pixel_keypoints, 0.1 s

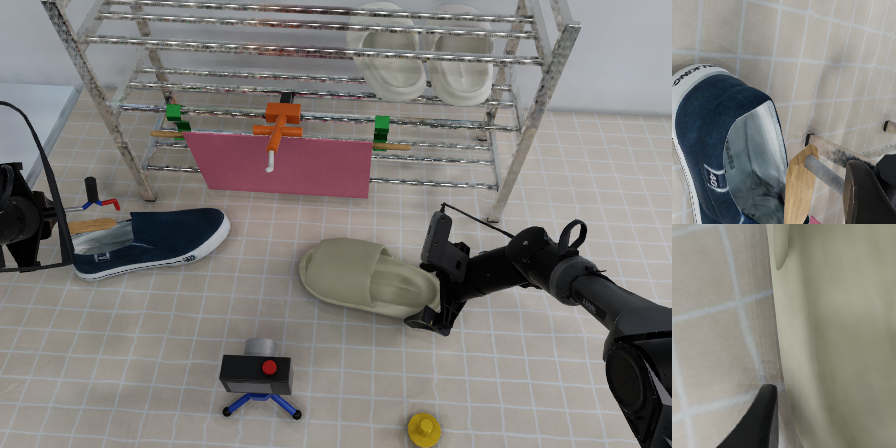R 138 112 836, -56 31 77, 32 -77 55, 99. L -423 -17 751, -7 -12 99, -10 -99 -13, 15. Camera 764, 0 -58 -81

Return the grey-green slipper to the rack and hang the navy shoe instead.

R641577500578634514589573487 L165498500211473501213493499
